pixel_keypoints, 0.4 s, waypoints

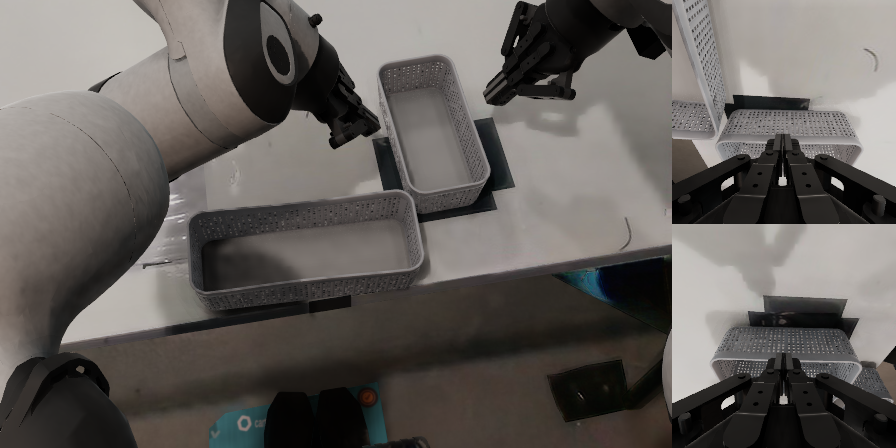R 180 -146 951, -52 49 70, 23 87 -44, 1. L 29 -110 930, 52 30 80, -22 -85 47, 1. Camera 863, 0 -47 -88

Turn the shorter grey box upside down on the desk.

R718228545646323541650341544 L488294554539356549543373552
